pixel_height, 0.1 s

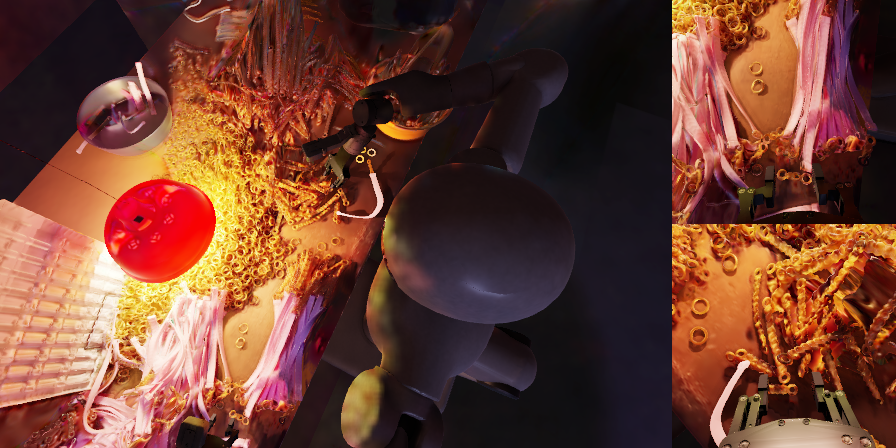R -13 871 460, -40 89 -20, -45 0 89, 40. L -253 830 -169, 11 82 56, 98 0 -20, 35. Camera 1014, 0 94 34, 100 0 0

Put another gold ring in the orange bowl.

R325188140499496501501 L221425183500500500501
